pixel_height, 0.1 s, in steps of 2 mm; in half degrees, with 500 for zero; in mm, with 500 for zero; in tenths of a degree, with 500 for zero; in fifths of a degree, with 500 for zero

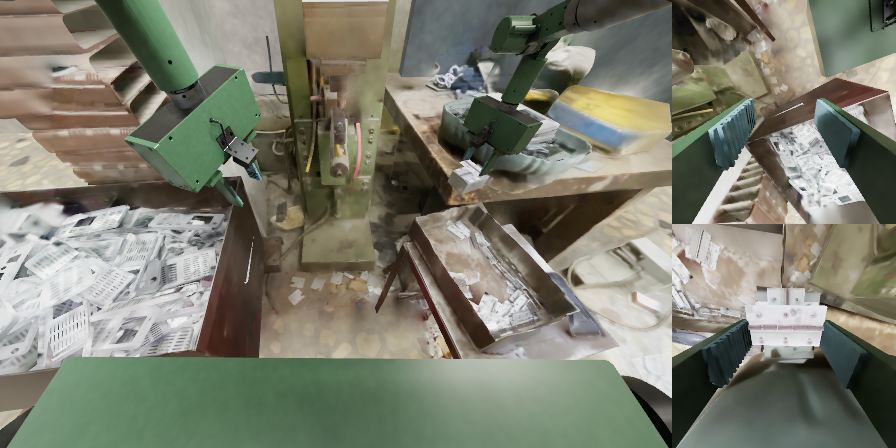R 388 386 537, 0 100 1, -37 -1 93, 62. L -156 255 298, 6 99 16, -37 17 -91, 55. Base. Head 0 50. Camera 1259, 0 77 64, 100 0 0

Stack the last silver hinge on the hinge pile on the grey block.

R475165435500500500489 L244186502500500500501
